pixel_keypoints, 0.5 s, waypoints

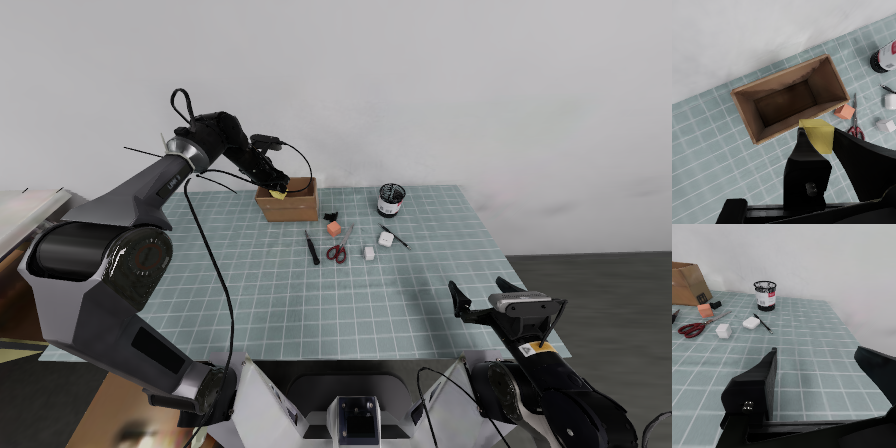R 323 139 439, -1 -51 86, 99 -10 -5, 100. L -171 -107 560, 21 30 93, 92 27 -29, 33. Camera 564, -2 -61 -79

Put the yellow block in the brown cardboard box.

L423395518451432523445431506
